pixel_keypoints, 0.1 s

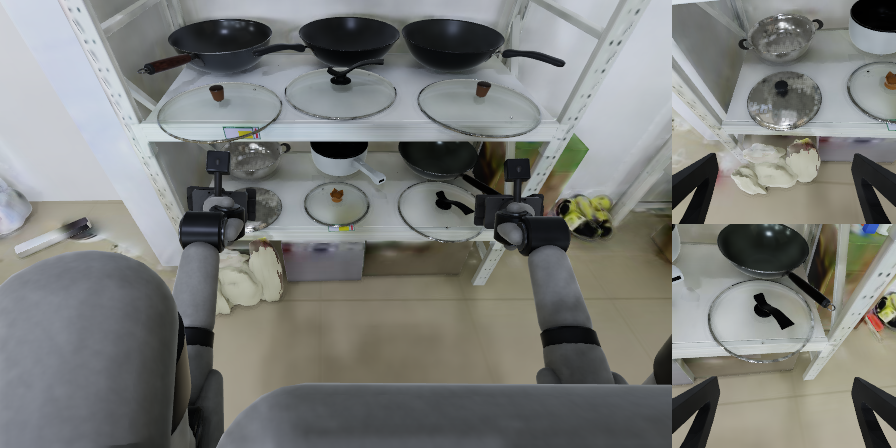R 373 -45 755, 18 -27 95, 98 1 -18, 84. L -242 -60 740, -15 -30 94, 99 3 16, 86. Base. Camera 21, 0 -70 -72

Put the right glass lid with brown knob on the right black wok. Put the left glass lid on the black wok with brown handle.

R693456463652432463699435462 L373461463408436463360437464
